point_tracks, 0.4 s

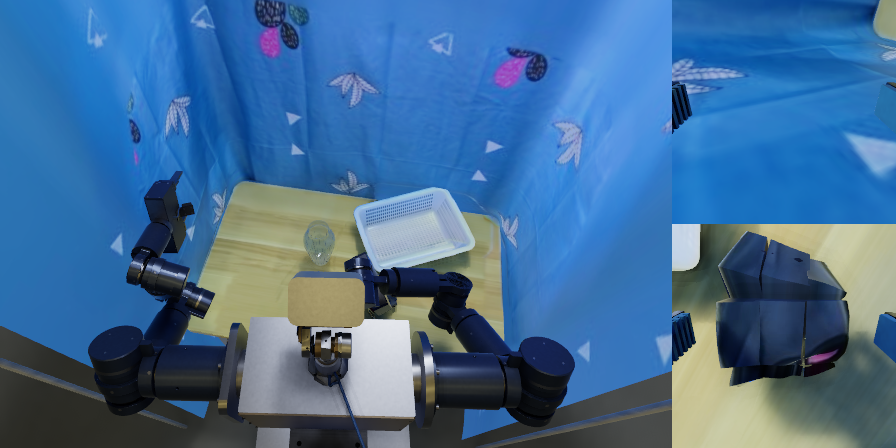R 131 209 1254, 27 36 89, 35 83 -44, 92. L -405 -87 1089, 0 -59 81, -2 81 59, 92. Camera 1284, -1 -53 -85
0: (372.0, 283.8, 1.146)
1: (372.2, 276.7, 1.278)
2: (386.9, 310.0, 1.229)
10: (167.0, 217.4, 0.992)
11: (186.2, 208.6, 1.122)
12: (177.5, 172.3, 1.055)

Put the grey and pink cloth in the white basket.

0: (372.6, 285.8, 1.162)
1: (372.8, 278.5, 1.294)
2: (387.3, 311.4, 1.245)
10: (166.1, 217.5, 0.994)
11: (185.3, 208.4, 1.123)
12: (176.6, 172.5, 1.057)
